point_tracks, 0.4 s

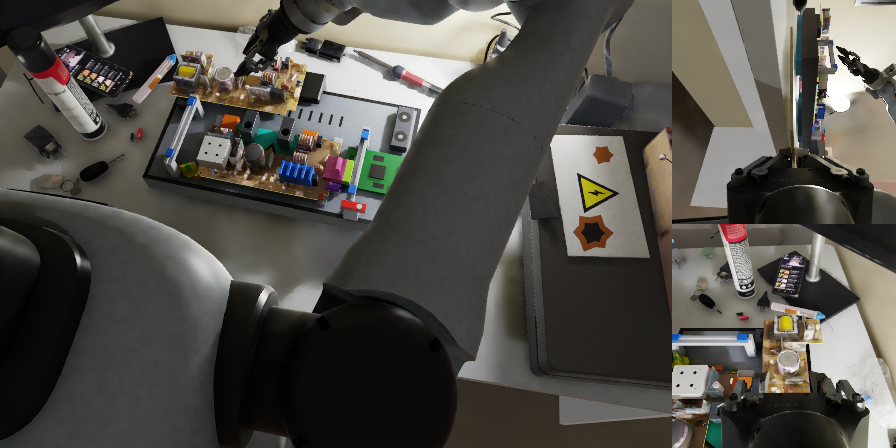R -168 -288 904, -63 18 76, 22 -89 39, 49. L -478 166 864, 86 -43 29, 8 -44 -90, 6. Camera 865, 0 -40 -92
0: (278.2, 30.7, 0.813)
1: (236.1, 77.3, 0.890)
2: (247.4, 47.4, 0.917)
10: (-19.1, 356.8, 0.830)
11: (52.2, 319.2, 0.852)
12: (58.6, 323.3, 0.876)

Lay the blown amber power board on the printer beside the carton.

0: (264.7, 42.3, 0.842)
1: (225.0, 86.6, 0.919)
2: (236.3, 57.0, 0.946)
10: (-19.0, 356.8, 0.830)
11: (52.9, 319.7, 0.855)
12: (57.8, 322.8, 0.873)
